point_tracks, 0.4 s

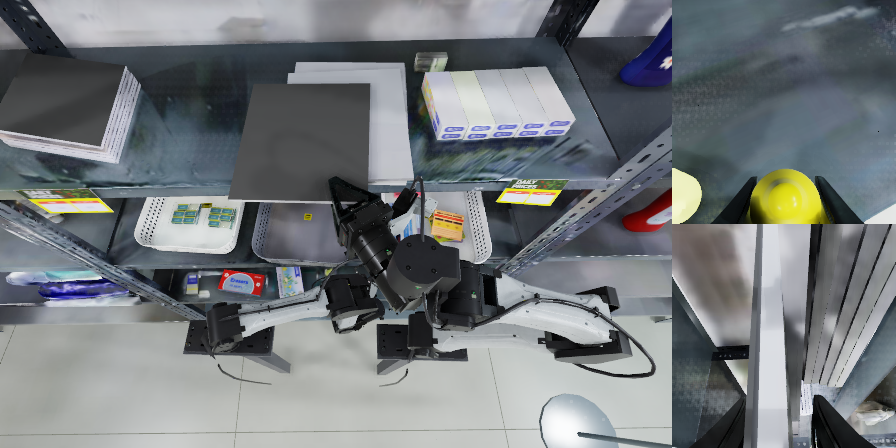R 2 -49 510, -51 -77 38, -2 45 89, 32. L 116 237 1226, 33 -38 86, 92 35 -19, 27. Camera 1241, -2 -46 -89
0: (382.3, 255.7, 0.465)
1: (337.9, 181.6, 0.487)
2: (337.1, 200.1, 0.533)
10: (359.4, 309.6, 1.123)
11: (374.3, 292.1, 1.222)
12: (362.2, 287.1, 1.231)

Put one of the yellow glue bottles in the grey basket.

0: (378.8, 255.1, 0.467)
1: (334.3, 187.7, 0.504)
2: (334.5, 194.7, 0.522)
10: (359.4, 309.6, 1.123)
11: (370.8, 290.7, 1.225)
12: (365.6, 288.5, 1.228)
